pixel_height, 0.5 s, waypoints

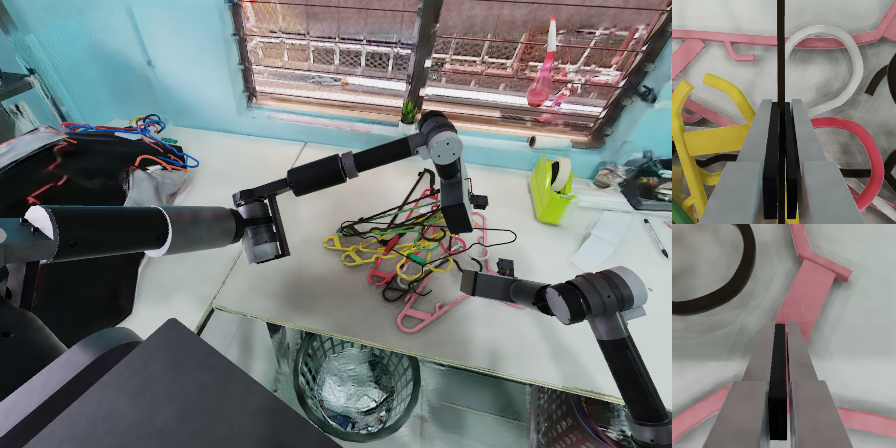R 336 574 410, 15 75 64, 97 0 -22, 0. L 309 519 529, 48 88 4, -19 14 -97, 2. Base. Head 33 44. Camera 596, 0 69 72, 100 -1 0

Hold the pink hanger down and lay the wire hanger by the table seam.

R489284022500500500500 L469221099500501501498 B500500500 E500500
